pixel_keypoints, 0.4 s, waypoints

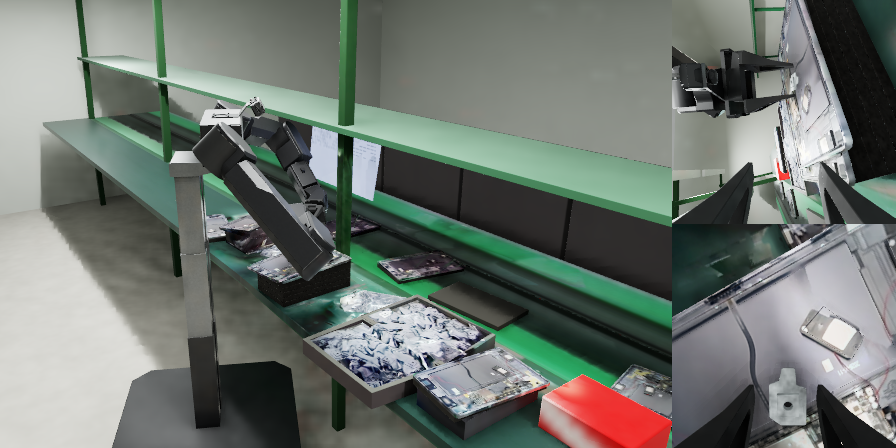R -127 103 1858, -2 79 61, 97 -13 19, 43. L -83 6 2001, -14 54 -83, 9 84 53, 43. Camera 842, 0 -94 -34

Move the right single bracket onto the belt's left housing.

R460482492449531492472527492 L481475500477516501475489499
